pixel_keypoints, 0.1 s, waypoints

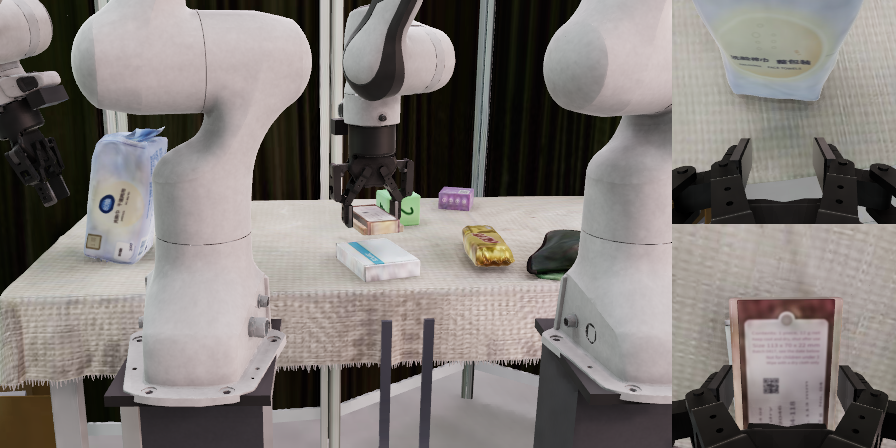R 58 -10 1188, 1 97 26, 95 -8 29, 68. L -471 -53 1213, 37 90 22, -4 26 -97, 43. Camera 375, 0 -97 -26

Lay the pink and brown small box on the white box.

R540387485525498490552494482 L186353500213458502226446498
